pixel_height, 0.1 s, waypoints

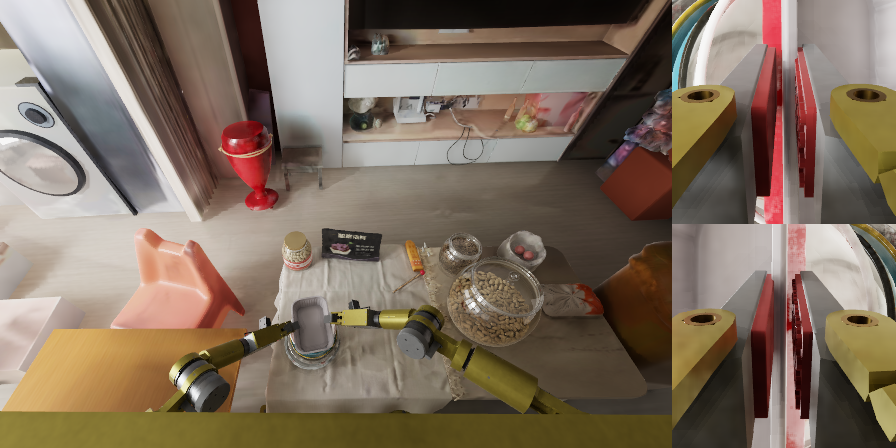R -15 865 370, -65 70 30, 76 64 15, 6. L -124 863 346, 48 70 53, 76 -63 15, 6. Base. Camera 1022, 0 75 66, 100 0 0

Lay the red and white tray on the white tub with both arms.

R330320157501500500514 L294326161500500500514 B500500500
